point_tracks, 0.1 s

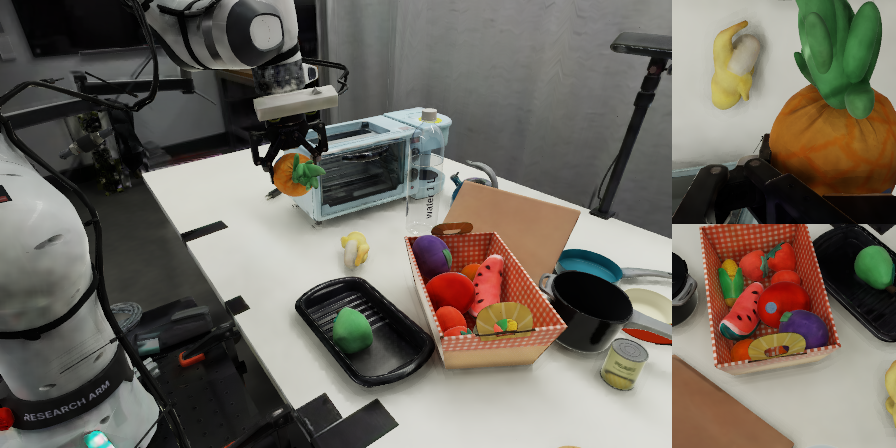R -82 -92 790, 9 86 50, -94 23 -23, 81. Camera 512, -4 -87 -50
0: (284.9, 117.3, 0.729)
1: (318.8, 172.3, 0.801)
2: (269.3, 182.9, 0.778)

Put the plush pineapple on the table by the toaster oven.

0: (276.9, 115.6, 0.761)
1: (299.2, 171.5, 0.828)
2: (269.9, 176.6, 0.813)
